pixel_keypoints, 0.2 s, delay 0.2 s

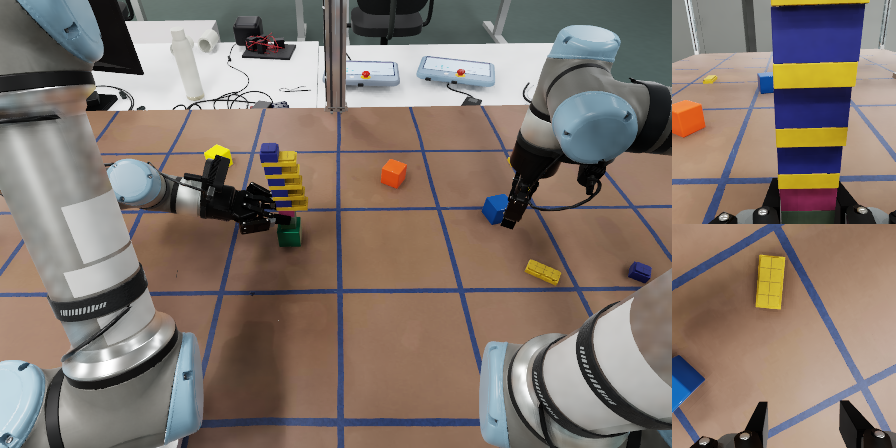R 327 -17 732, 1 70 72, -48 63 -61, 50. L -105 -22 838, 97 17 20, 1 72 -69, 32. Camera 668, -1 -69 -72

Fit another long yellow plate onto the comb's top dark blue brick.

R740474569718523560709558562 L395470500451490513452480487
